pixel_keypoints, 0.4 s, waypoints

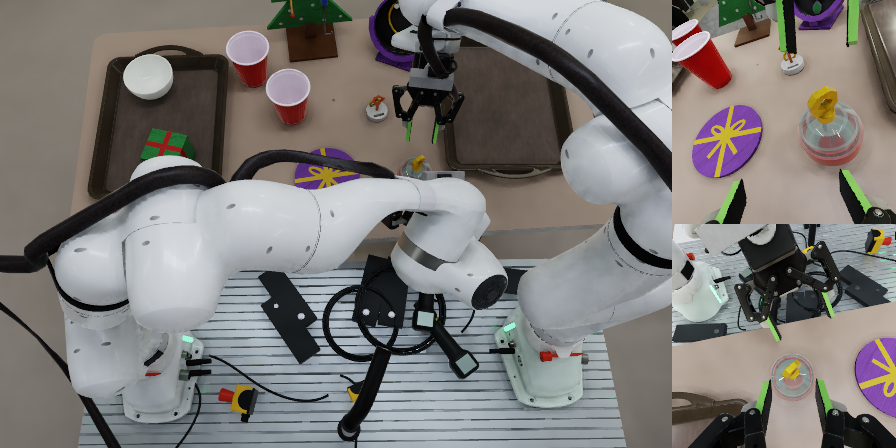R 171 -178 1102, -7 88 47, -99 -12 6, 48. L 139 -53 1130, -28 -44 85, 96 -9 27, 88. Camera 1105, -1 -38 -93

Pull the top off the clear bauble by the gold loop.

R594279500602371500568366500 L602507506611454494560467515
